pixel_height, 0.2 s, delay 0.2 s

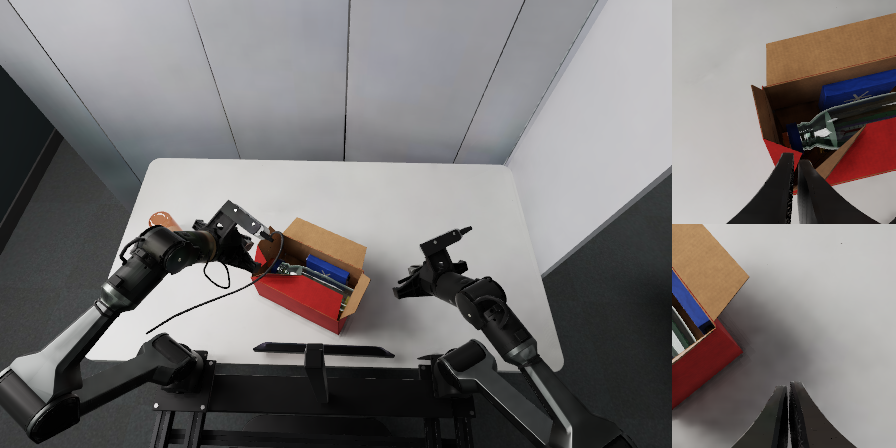R 174 762 336, -29 77 57, 92 5 40, 0. L -188 701 372, 34 81 48, 81 1 -59, 0. Camera 978, 0 86 51, 100 0 0

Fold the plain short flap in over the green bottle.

R392285192479504513500 L246244277
